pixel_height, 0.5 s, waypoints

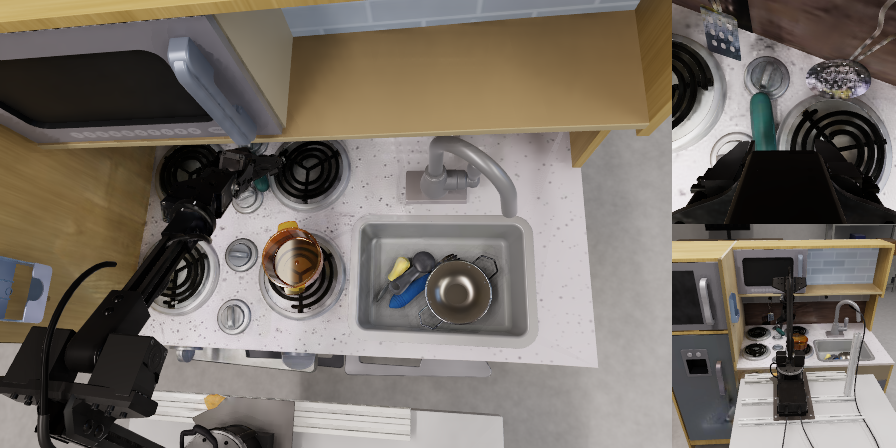R -235 629 262, -4 89 46, 95 -10 28, 46. Camera 767, -18 95 26, 98 18 0

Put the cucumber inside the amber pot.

R252168113496489499500
